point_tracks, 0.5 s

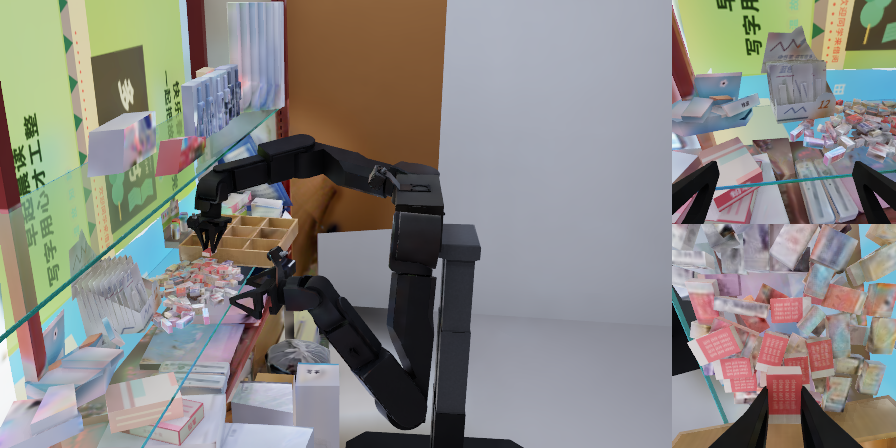R -354 68 1915, -8 98 20, -93 -14 33, 22. L -207 150 1527, -97 0 26, 24 -33 91, 99. Base. Camera 806, 0 -94 -34
0: (211.2, 206.2, 1.891)
1: (216.1, 249.5, 1.908)
2: (203.0, 247.2, 1.922)
10: (294.5, 292.3, 1.496)
11: (252.8, 280.2, 1.582)
12: (233.3, 302.8, 1.473)
base: (0.000, 0.000, 0.000)

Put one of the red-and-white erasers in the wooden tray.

0: (209.9, 198.6, 1.958)
1: (207.2, 239.9, 1.981)
2: (203.0, 234.9, 2.012)
10: (294.5, 292.3, 1.496)
11: (252.8, 280.2, 1.582)
12: (233.2, 302.9, 1.473)
